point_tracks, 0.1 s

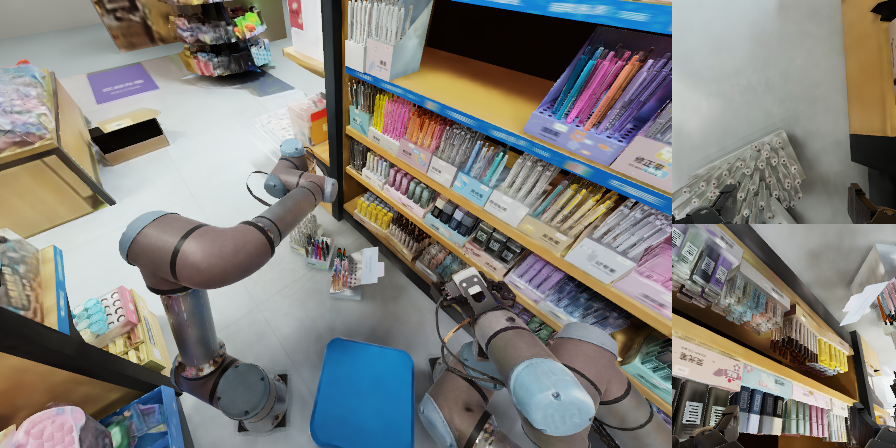R 286 120 605, 6 -33 94, -100 3 7, 88. L -117 -78 1082, 8 54 83, 80 -53 27, 87. Camera 966, -3 -65 -76
0: (482.4, 307.9, 0.492)
1: (481.8, 274.9, 0.601)
2: (434.5, 275.6, 0.609)
10: (302.7, 186.4, 0.981)
11: (318.5, 199.0, 1.096)
12: (297.3, 212.1, 1.067)

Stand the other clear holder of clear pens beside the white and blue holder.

10: (303.4, 186.4, 0.987)
11: (317.0, 195.9, 1.109)
12: (301.1, 213.5, 1.069)
